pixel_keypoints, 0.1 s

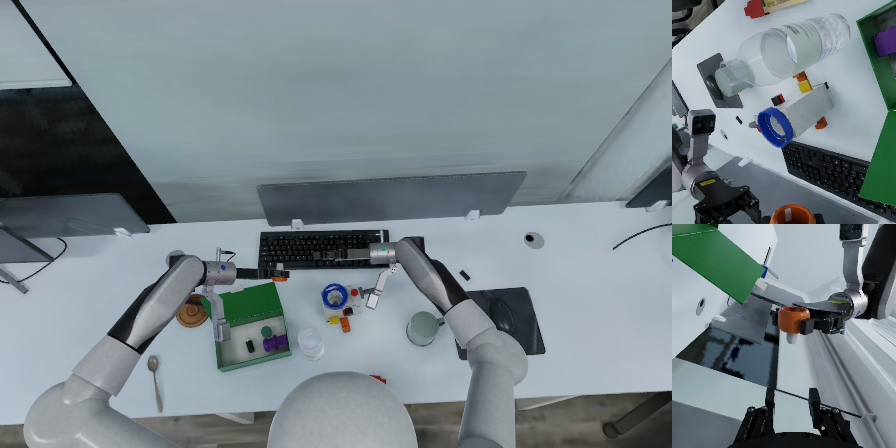R -44 86 1091, -100 5 -1, 0 -14 -99, 32. L -151 135 1078, 76 10 64, -65 14 75, 41. Camera 1252, -2 -50 -87

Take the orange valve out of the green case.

R528545500484549496483547504 L406571510446573491450572519
